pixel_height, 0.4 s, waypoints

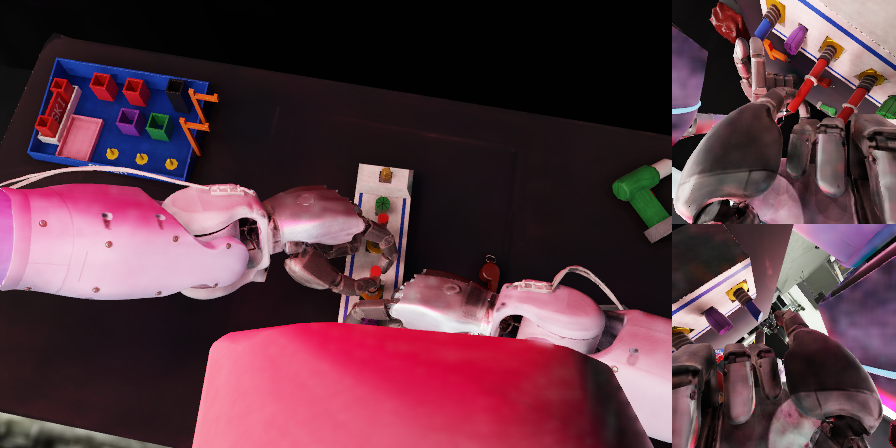R 34 681 79, -67 65 -36, 48 0 -88, 30, tips -51 -70 199, -48 -108 200, -28 -75 101, -8 -76 93, 11 -84 84. L 51 660 169, 58 71 -40, 57 -1 82, 11, tips -43 86 191, -43 104 191, -28 79 96, -7 80 91, 13 87 82. Camera 790, 0 94 34, 100 0 0

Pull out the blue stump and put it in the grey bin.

R363356084500500500501 L378277131500500500489
